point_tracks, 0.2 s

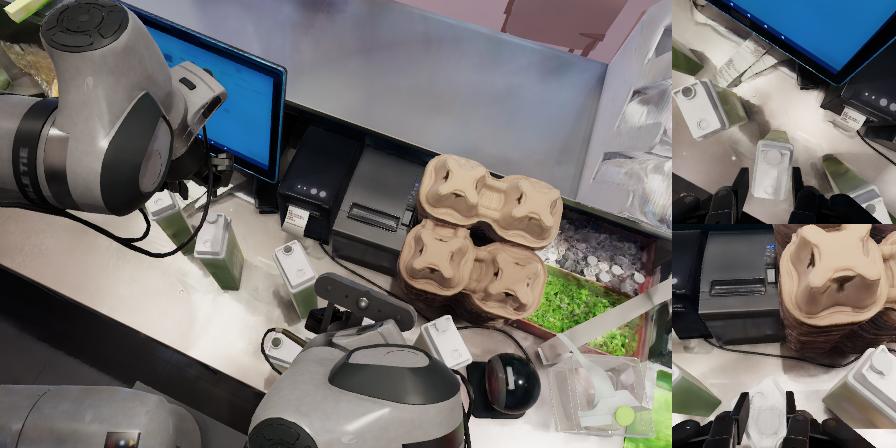R 43 143 701, 24 -12 96, 91 37 -18, 34. L -208 -50 714, -1 32 95, 100 -7 3, 40. Camera 906, 0 -45 -89
0: (347.5, 350.0, 0.586)
1: (348.3, 312.5, 0.706)
2: (381.8, 327.1, 0.696)
10: (173.9, 154.5, 0.600)
11: (218.9, 189.5, 0.715)
12: (178.9, 192.1, 0.713)

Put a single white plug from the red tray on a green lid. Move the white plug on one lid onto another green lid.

0: (346.7, 350.9, 0.585)
1: (347.8, 313.4, 0.706)
2: (380.9, 327.8, 0.696)
10: (173.8, 154.5, 0.600)
11: (218.7, 189.5, 0.715)
12: (178.8, 192.1, 0.713)
